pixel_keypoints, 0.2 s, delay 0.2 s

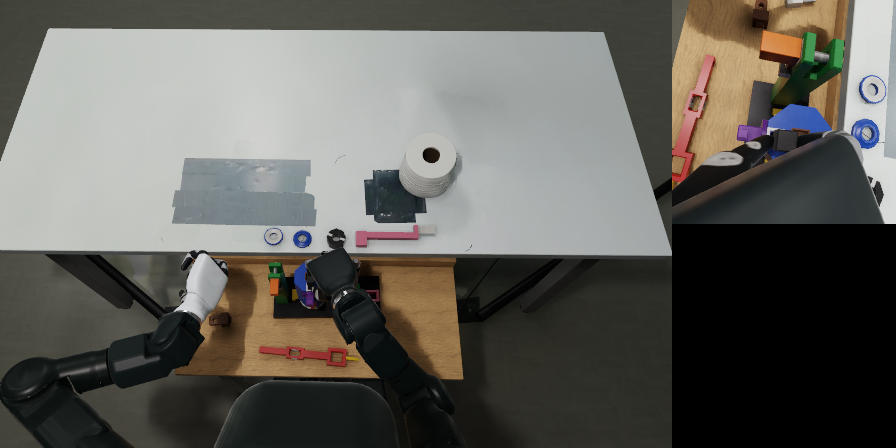R -55 123 1077, -50 27 82, -13 -96 24, 16, tips -18 96 192, -10 129 185, -19 101 133, -40 110 125, -61 122 120. L -292 114 1080, -32 15 94, 66 -68 33, 83, tips 61 64 156, 54 177 155, 50 112 118, 72 114 107, 94 120 97. Camera 1145, 0 -44 -90

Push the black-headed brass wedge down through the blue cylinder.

R501570505474593506473580502i500500500 L370574500384551501347606499t500500500i500499500m500500500r500500500
